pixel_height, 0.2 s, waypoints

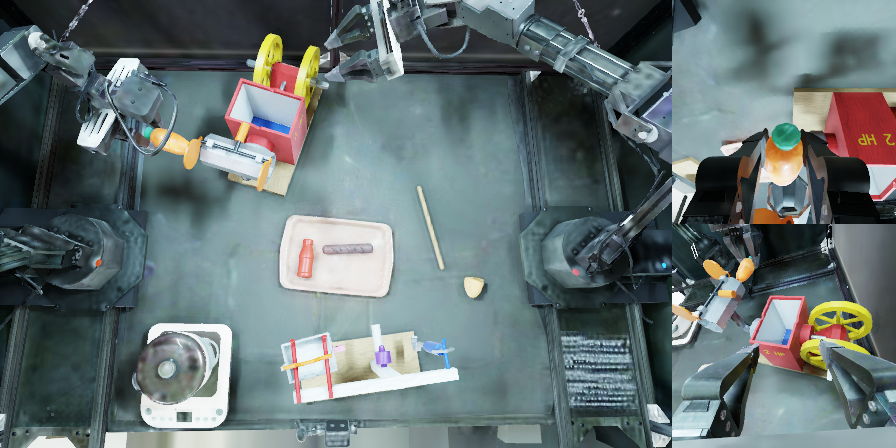R 16 614 417, -90 41 -14, -3 26 97, 62. L -279 672 301, 40 90 -15, 31 2 95, 24. Camera 850, 4 97 22, 100 -4 0

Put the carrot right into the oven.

R332060236500500500501 L158134184501501498476
